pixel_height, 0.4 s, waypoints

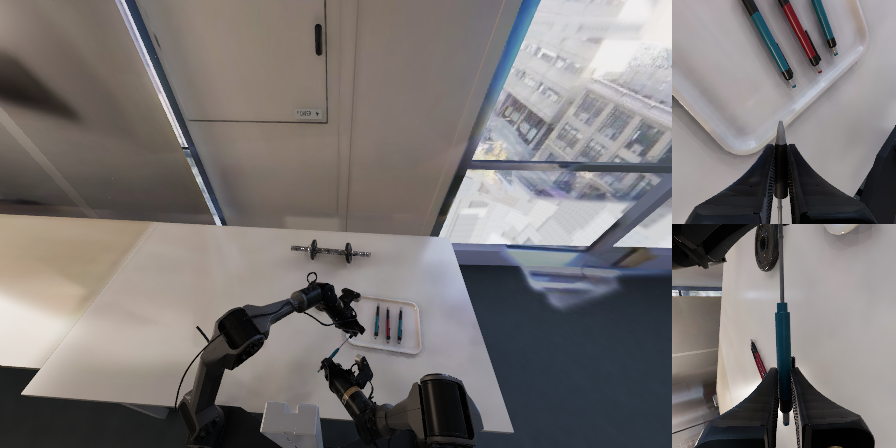R -19 868 258, -51 48 72, 35 87 -34, 9. L 69 868 361, 48 86 -15, 64 -46 -62, 9. Camera 952, 1 71 71, 100 -1 0

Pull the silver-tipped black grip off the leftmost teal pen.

R331362081500505498491 L353335083496503503491
